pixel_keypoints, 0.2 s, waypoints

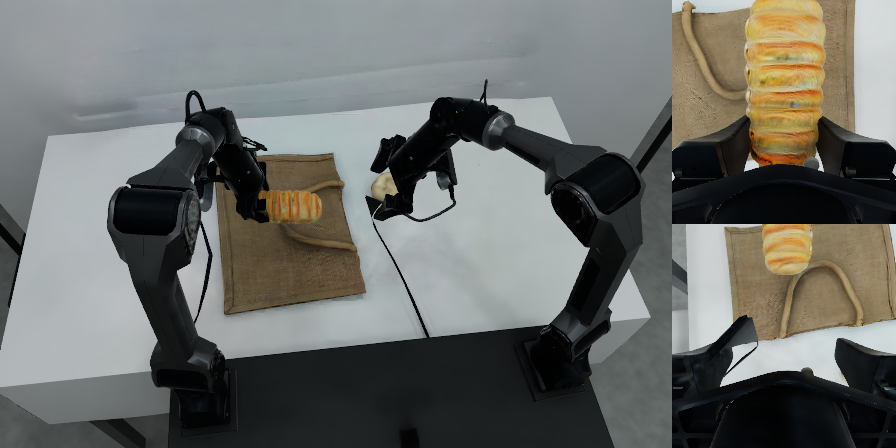R 82 -61 1047, -48 47 74, -2 -85 53, 99. L -141 -38 1082, 25 51 82, 5 84 -54, 54. Camera 1070, 0 -55 -83

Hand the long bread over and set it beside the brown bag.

R586396499551494496546413501 L378422499406494505405461493
